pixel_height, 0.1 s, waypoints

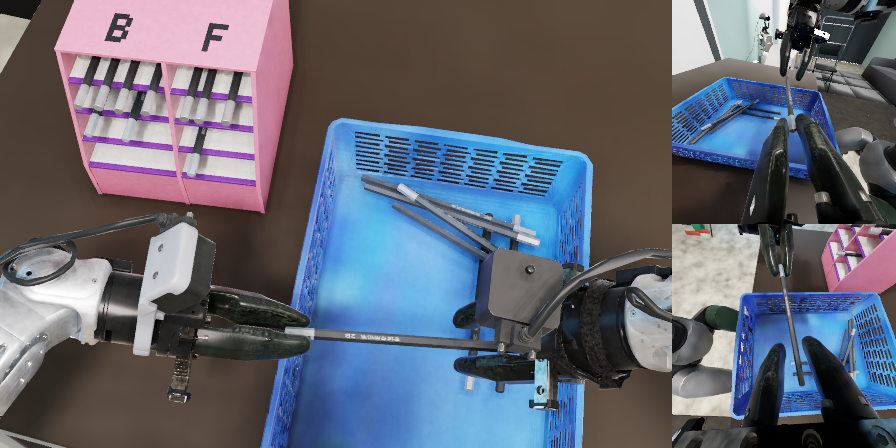R 95 566 196, -66 73 18, 9 -16 98, 19. L -33 576 207, 97 23 -6, -3 -16 -99, 6. Camera 730, 0 89 45, 100 0 0

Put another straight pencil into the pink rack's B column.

R486335165499523504501 L257329144505471499494
